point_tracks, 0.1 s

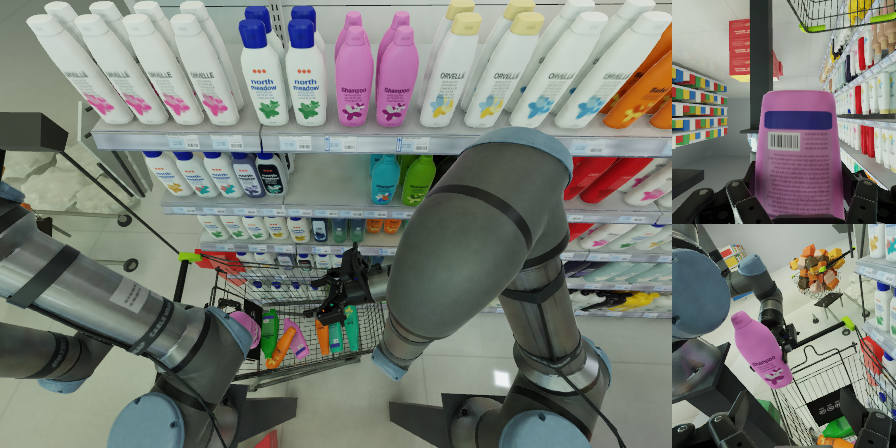R -68 184 691, -90 27 35, 12 -60 79, 88. L -232 287 739, 98 21 3, 17 -84 51, 76. Camera 755, -2 -52 -85
0: (352.9, 289.4, 0.650)
1: (303.5, 317.7, 0.649)
2: (312.4, 282.2, 0.734)
10: (202.9, 323.6, 0.736)
11: (253.8, 314.6, 0.763)
12: (241.8, 352.4, 0.715)

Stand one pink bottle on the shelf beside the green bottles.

0: (322.5, 308.0, 0.674)
1: (273.0, 330.0, 0.678)
2: (283.5, 289.1, 0.745)
10: (202.8, 323.6, 0.736)
11: (251.4, 322.1, 0.753)
12: (244.3, 344.2, 0.725)
